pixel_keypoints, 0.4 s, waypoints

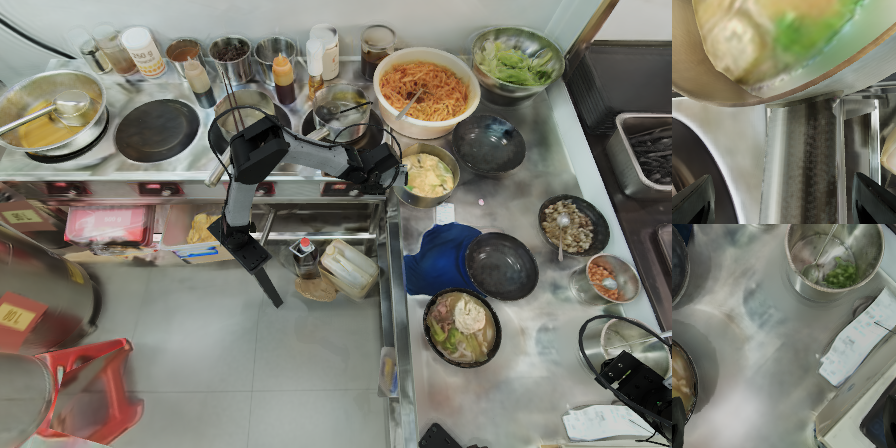R 509 276 591, 34 8 94, 72 62 -31, 98. L 135 -150 1073, 38 -11 92, -1 99 12, 70. Camera 965, 0 -44 -90

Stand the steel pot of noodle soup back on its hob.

R839788500 L532430508542456508544408508
